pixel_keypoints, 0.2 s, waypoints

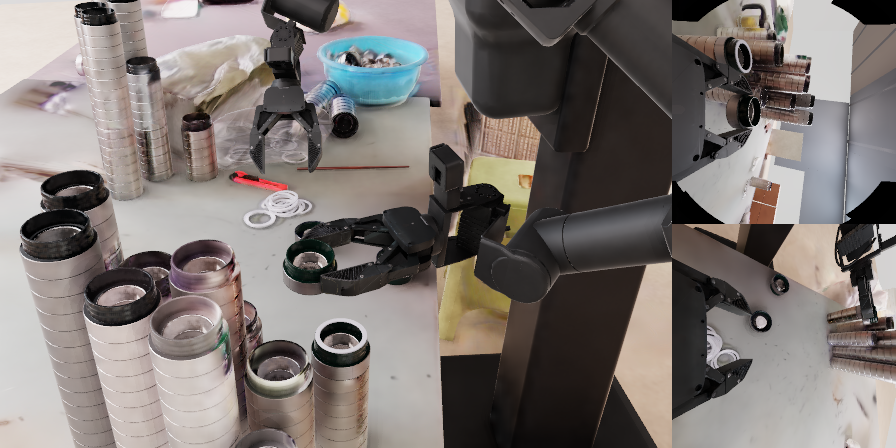R -96 -92 1241, 2 99 -15, -100 3 6, 83. L -28 50 847, -92 23 -32, -39 -59 71, 67. Camera 695, 1 -85 -53

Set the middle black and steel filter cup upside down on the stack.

R443322500472418515420421515 L567540485469549478497604476
